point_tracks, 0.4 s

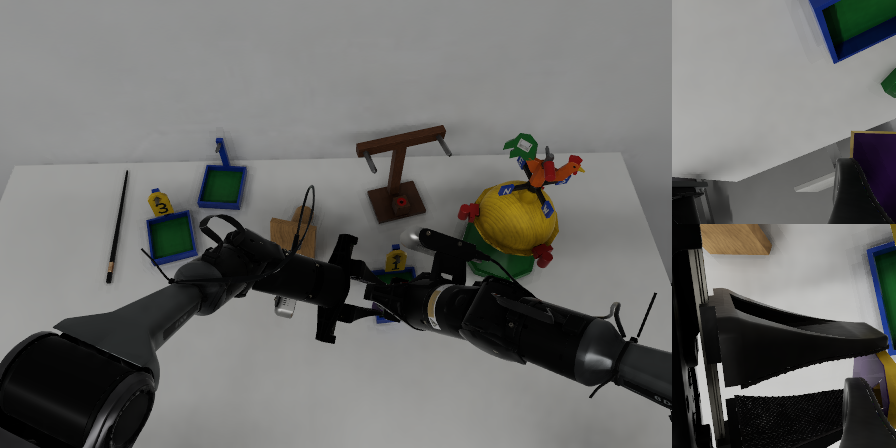R 78 104 692, -36 7 93, 90 28 33, 23. L 56 105 717, 78 28 56, 22 -96 17, 32. Camera 782, 0 -52 -86
0: (442.3, 307.4, 0.581)
1: (379.6, 296.7, 0.685)
2: (406.7, 303.8, 0.699)
10: (306.4, 279.6, 0.650)
11: (379.0, 280.2, 0.722)
12: (371.4, 315.9, 0.713)

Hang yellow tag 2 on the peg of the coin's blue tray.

0: (442.1, 307.5, 0.581)
1: (383.6, 298.1, 0.687)
2: (402.5, 303.0, 0.697)
10: (306.4, 279.6, 0.650)
11: (378.8, 281.4, 0.721)
12: (371.7, 314.7, 0.714)
